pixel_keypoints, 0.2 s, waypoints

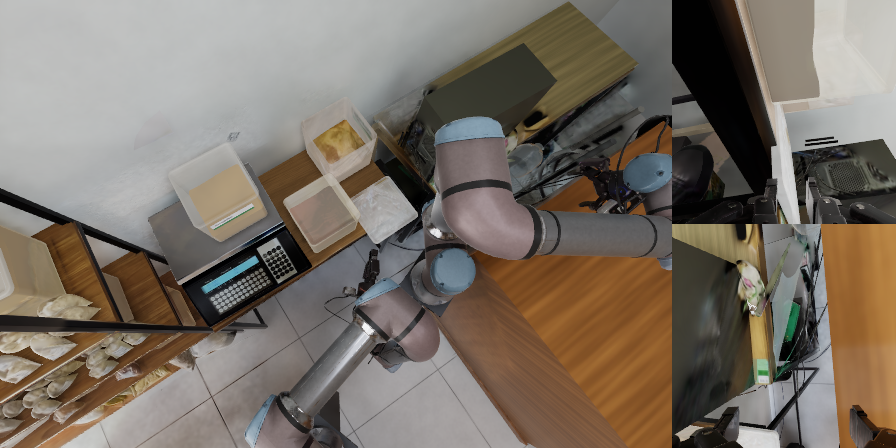R 655 -96 960, -27 -3 96, 41 90 14, 88. L 138 109 1278, 17 -93 34, 18 -30 -93, 26. Camera 1268, 0 -29 -96

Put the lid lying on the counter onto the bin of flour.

R783443500 L534593504539543506538546499
